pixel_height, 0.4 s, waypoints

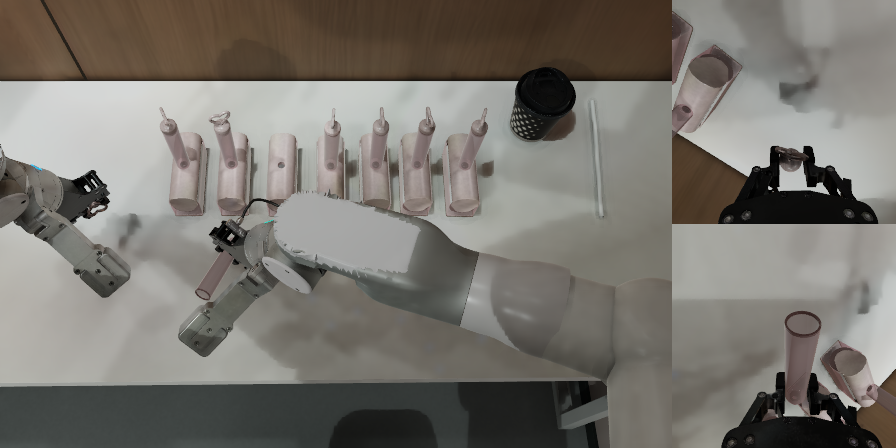R -129 797 327, -44 84 30, -72 -54 44, 19. L -317 770 384, 7 93 37, -76 29 -58, 22. Camera 872, 1 91 42, 100 -2 0

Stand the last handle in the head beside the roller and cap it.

R242229087487541533481 L118185138487476477478
